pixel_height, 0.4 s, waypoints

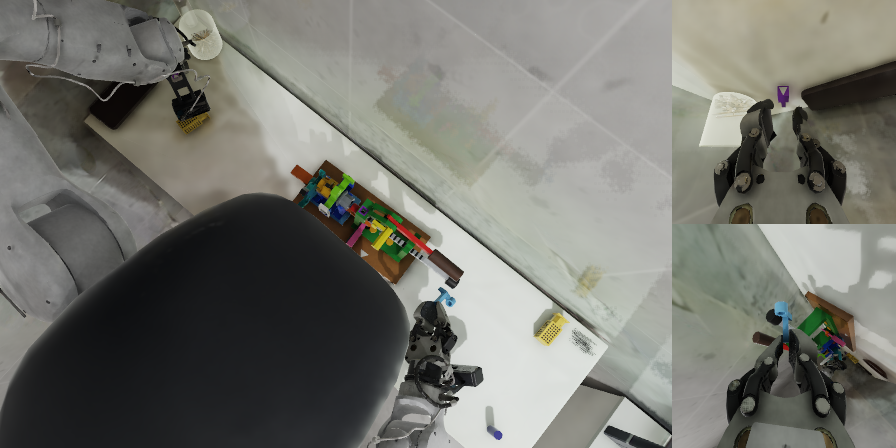R 185 895 11, 27 32 91, -74 68 -2, 7. L -356 948 519, -18 91 37, -91 -2 -40, 24. Camera 994, 0 98 18, 100 0 0

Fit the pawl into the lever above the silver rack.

R380281105518471449493 L169065046500500500501
